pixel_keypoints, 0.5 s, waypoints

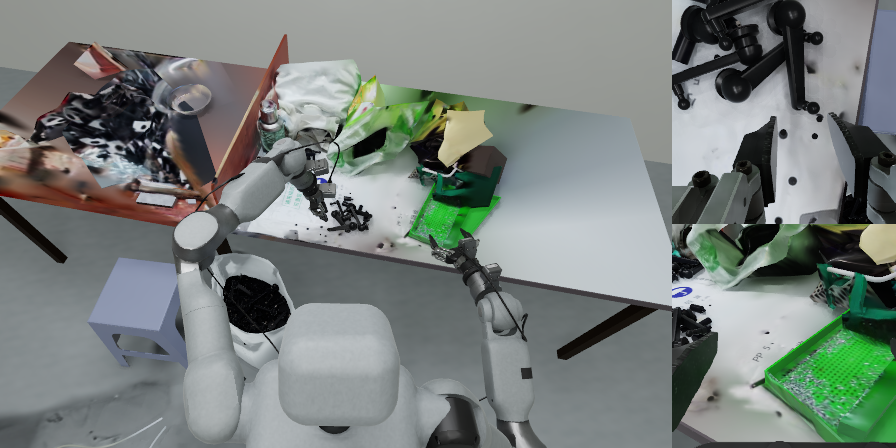R 328 24 1200, -25 -63 73, 97 -19 16, 100. L -35 -28 1322, 30 52 80, 3 83 -56, 30. Camera 1173, 2 -56 -83

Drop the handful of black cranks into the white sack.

L487478549499513548497498543
